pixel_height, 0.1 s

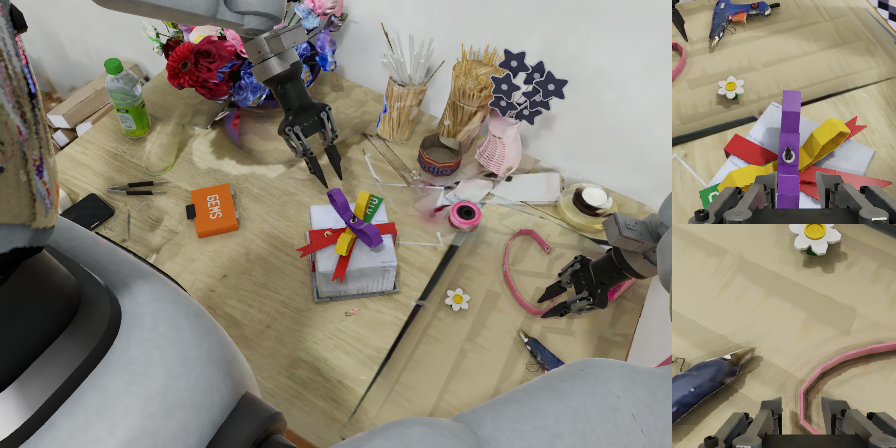R 365 820 417, -44 90 0, 3 1 100, 28. L -7 645 565, 42 74 -52, -78 0 -62, 28. Camera 848, 0 81 59, 100 0 0

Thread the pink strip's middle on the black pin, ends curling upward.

R543308025500501501501 L325174211500498499499
